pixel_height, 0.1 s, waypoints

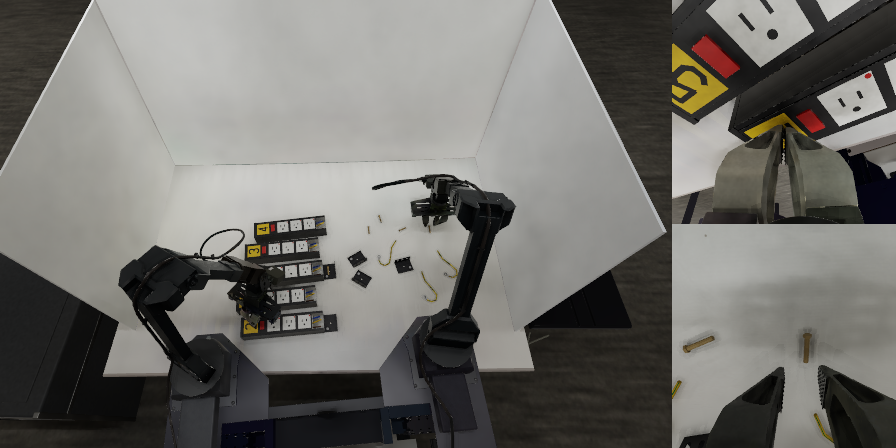R 283 1024 579, 0 100 -3, 100 0 3, 21. L -255 1014 260, -18 93 -31, 86 0 -50, 0. Camera 1071, -2 87 49, 100 2 0

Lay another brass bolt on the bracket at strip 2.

R431222050502501500501 L253324056499500500500
